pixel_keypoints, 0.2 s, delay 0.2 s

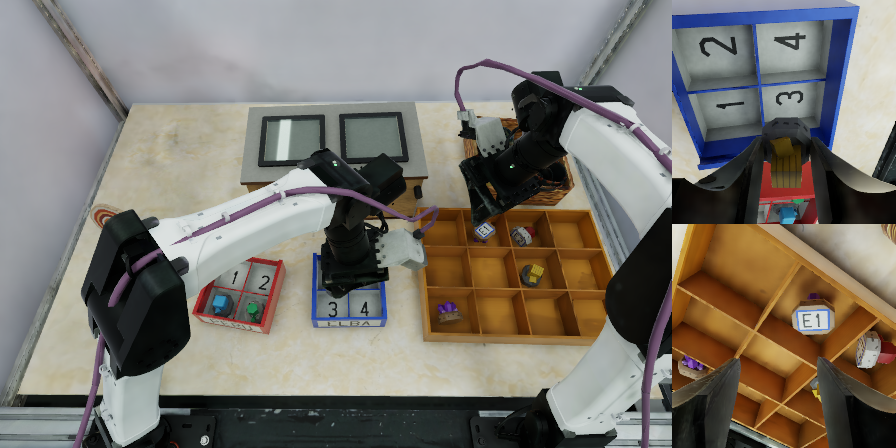R 272 -24 690, -24 35 91, 85 -36 37, 55. L 10 101 657, 22 62 75, 0 77 -64, 34. Camera 709, -2 -50 -87

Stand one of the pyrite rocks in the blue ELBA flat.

R696442516643497524668469513 L485532495498611499499579490
